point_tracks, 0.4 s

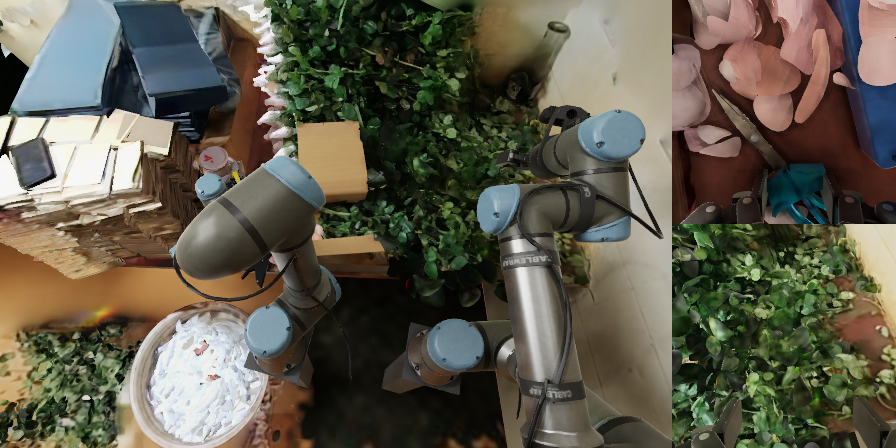R 431 -125 821, 11 0 99, 97 23 -10, 87. L -337 53 1206, 0 48 88, 98 -19 11, 46. Camera 1098, 0 -48 -88
0: (547.7, 160.8, 0.701)
1: (498.8, 165.0, 0.826)
2: (546.2, 174.9, 0.815)
10: (227.4, 222.6, 1.101)
11: (246.5, 237.9, 1.210)
12: (227.0, 241.6, 1.203)

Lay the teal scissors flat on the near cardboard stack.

0: (547.7, 160.8, 0.701)
1: (498.8, 165.0, 0.826)
2: (546.3, 174.9, 0.815)
10: (225.9, 220.1, 1.086)
11: (241.2, 236.5, 1.193)
12: (229.8, 238.6, 1.189)
